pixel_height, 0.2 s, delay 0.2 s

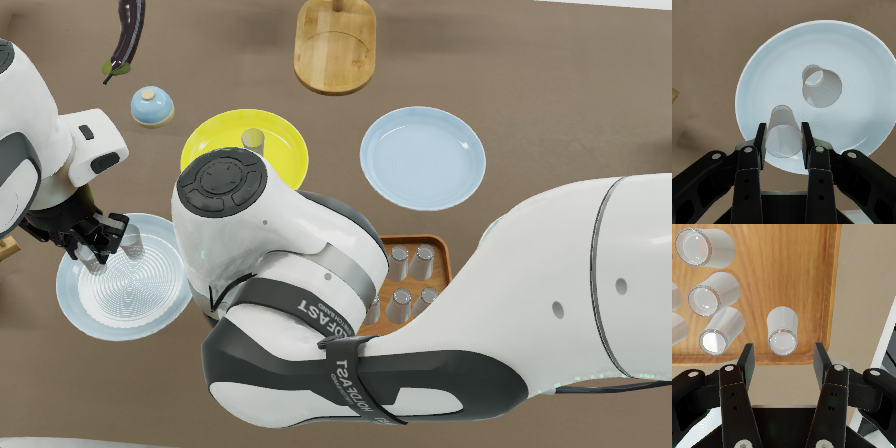R -89 779 272, -3 100 -1, 4 -1 -100, 51. L -291 776 388, 0 100 -2, 98 0 -18, 34. Camera 850, 2 87 49, 100 -2 0

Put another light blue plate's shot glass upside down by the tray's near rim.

R266327120500501530517 L095214158499497466466
